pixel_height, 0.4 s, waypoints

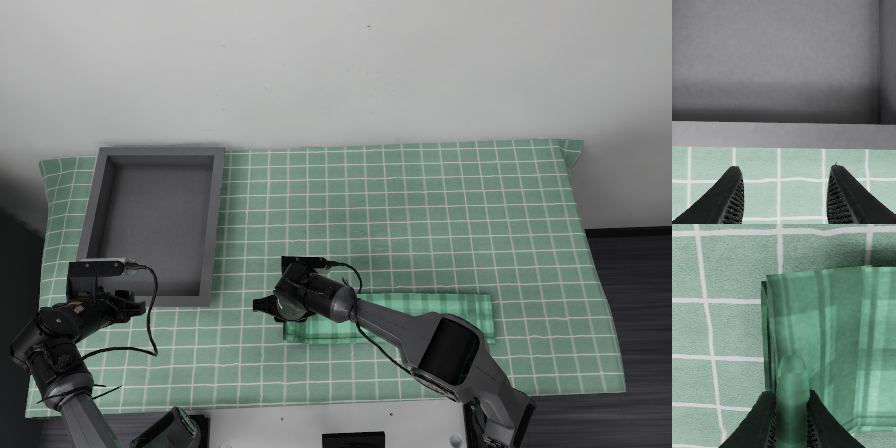R -93 972 201, -14 99 -2, 99 14 2, 12. L -389 852 204, 0 89 45, 100 -1 2, 35. Camera 1046, 0 93 38, 100 0 0

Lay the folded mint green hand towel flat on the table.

R347298220507500534488 L119299194500500500501
